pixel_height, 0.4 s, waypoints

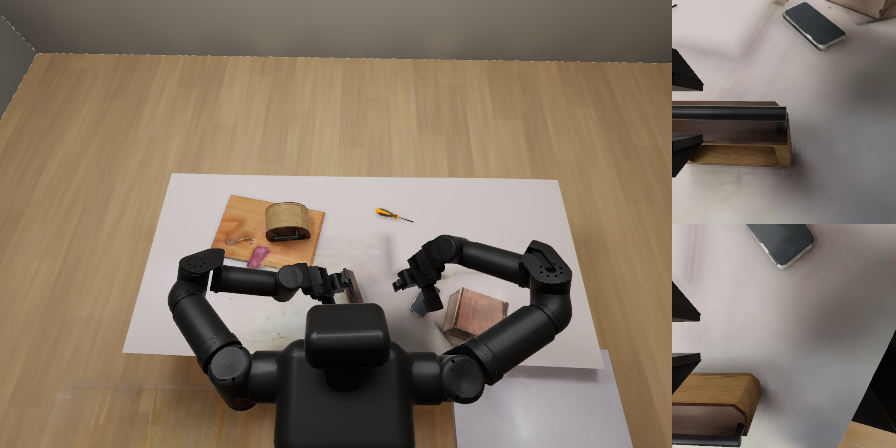R 201 1185 279, -28 96 -8, -91 -30 -28, 24. L 10 1215 287, 48 87 15, -83 50 -26, 33. Camera 1375, -2 92 40, 100 2 0

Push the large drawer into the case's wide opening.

R400287191500500500501 L351287123500500500501
